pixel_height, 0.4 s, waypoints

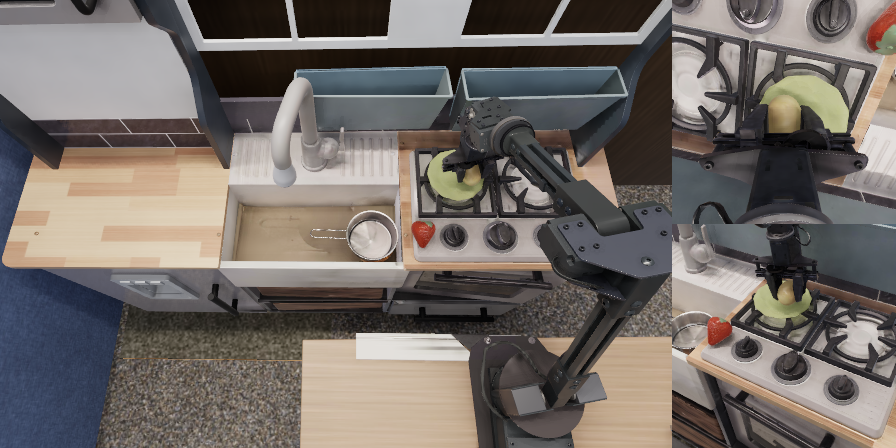R 203 641 342, 12 99 -2, -98 12 -17, 31. Camera 700, -3 93 36, 100 3 0

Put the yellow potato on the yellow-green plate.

R469175050499501500512
